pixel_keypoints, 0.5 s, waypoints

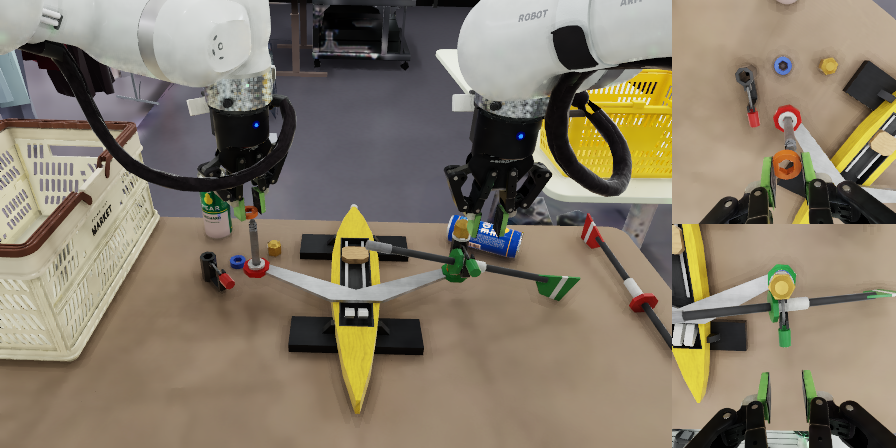R 205 2 700, -2 83 56, 100 -3 7, 33. L -133 -26 780, -3 82 57, 78 -33 52, 27. Camera 585, 2 -83 -56

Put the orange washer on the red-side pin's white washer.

R666382500632503500665501500 L410369509421473499411478517
